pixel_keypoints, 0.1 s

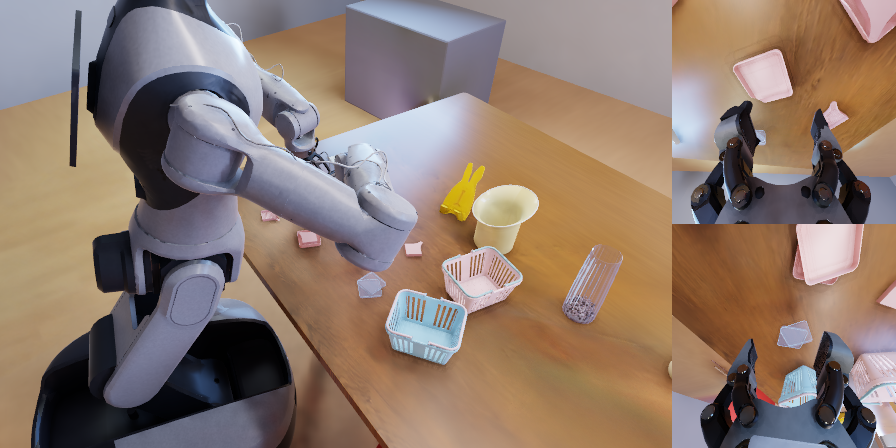R 54 65 1208, 0 76 65, 95 -20 24, 77. L -100 -83 1427, 0 76 65, -66 49 -57, 67. Camera 918, 0 -76 -65

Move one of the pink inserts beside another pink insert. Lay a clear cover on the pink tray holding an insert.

R524477525504540520541523527 L462397520455459515473435523
